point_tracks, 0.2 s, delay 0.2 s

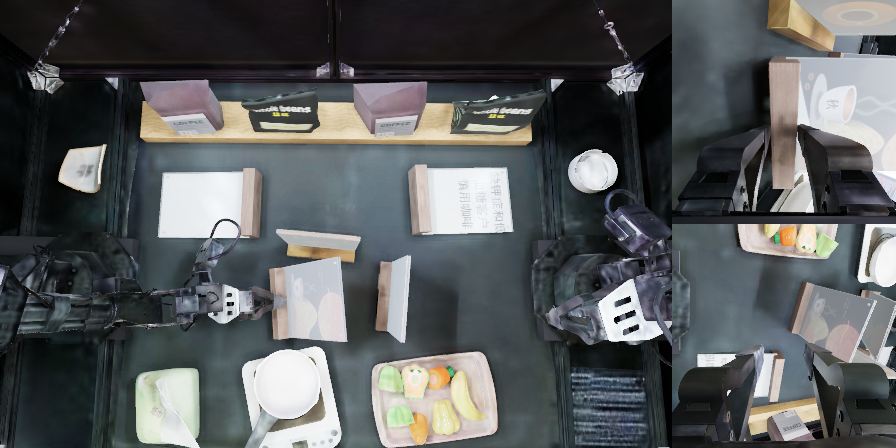R 296 113 572, -42 18 89, -89 12 -44, 32. L -110 144 816, 82 1 57, 56 -18 -81, 22. Camera 865, 0 -14 -99
0: (664.9, 310.5, 0.466)
1: (577.8, 307.3, 0.584)
2: (551.2, 315.9, 0.561)
10: (212.7, 308.3, 0.748)
11: (281.8, 301.6, 0.799)
12: (271.4, 302.4, 0.833)

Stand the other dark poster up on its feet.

0: (664.9, 310.5, 0.466)
1: (578.0, 307.2, 0.584)
2: (550.9, 316.0, 0.560)
10: (205.0, 307.9, 0.758)
11: (273.3, 301.4, 0.811)
12: (264.1, 301.8, 0.843)
